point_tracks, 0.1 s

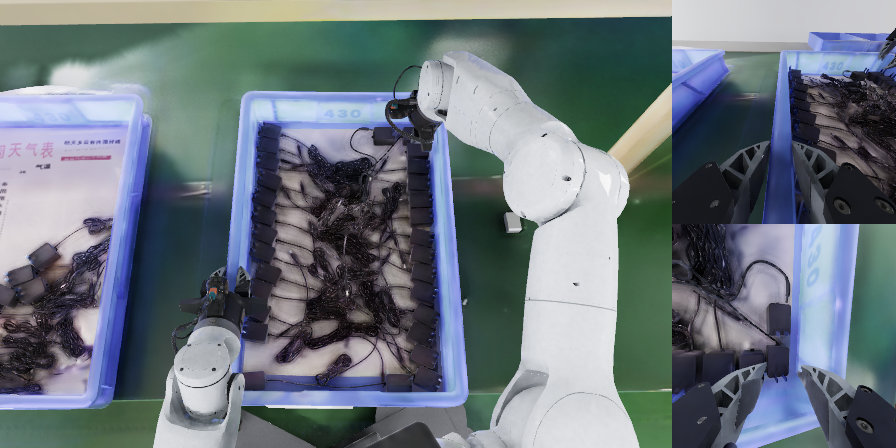R 169 -207 1123, -11 7 99, -1 -100 7, 43. L -193 90 995, 0 -55 83, 100 0 0, 22. Camera 1036, 0 -38 -93
0: (433.0, 108.9, 1.004)
1: (416.7, 140.0, 1.121)
2: (416.1, 110.5, 1.125)
10: (221.1, 317.2, 0.895)
11: (243.8, 272.2, 0.995)
12: (221.1, 272.3, 0.995)

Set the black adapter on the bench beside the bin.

0: (432.9, 109.7, 1.010)
1: (417.0, 140.5, 1.126)
2: (416.4, 111.6, 1.131)
10: (221.2, 317.2, 0.895)
11: (241.0, 272.2, 0.996)
12: (223.9, 272.3, 0.995)
